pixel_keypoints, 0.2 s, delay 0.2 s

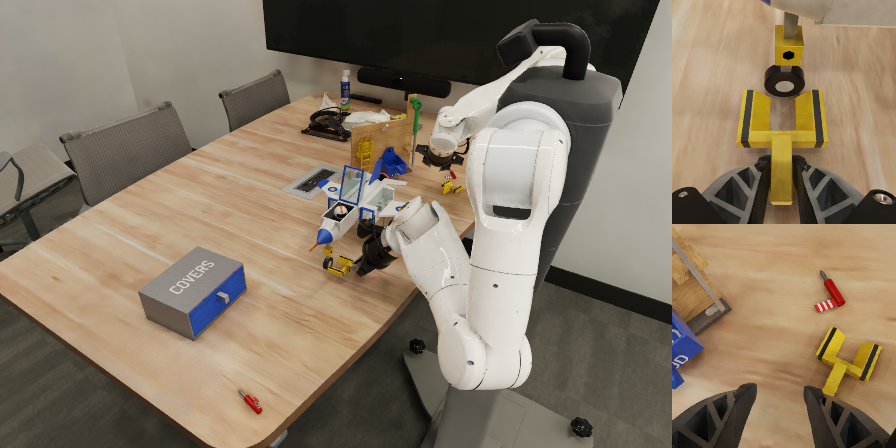R 316 -180 1412, 7 27 96, 93 32 -16, 34. L 49 111 1094, -51 42 75, 53 -53 66, 12. Camera 744, 0 -83 -56

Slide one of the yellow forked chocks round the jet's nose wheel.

R601396513596420510610427504 L550546525521569513517576519
